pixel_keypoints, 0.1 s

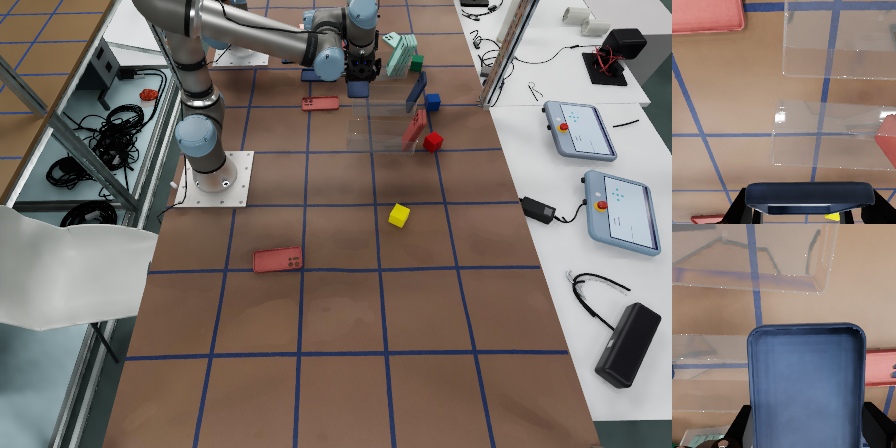R 76 -493 1199, 1 17 99, -100 2 1, 73. L 75 -554 1211, 1 91 42, 100 -1 -1, 73. Camera 1006, -1 -50 -87

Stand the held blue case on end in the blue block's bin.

R524248485537282487505282486 L523200506533258507512259507
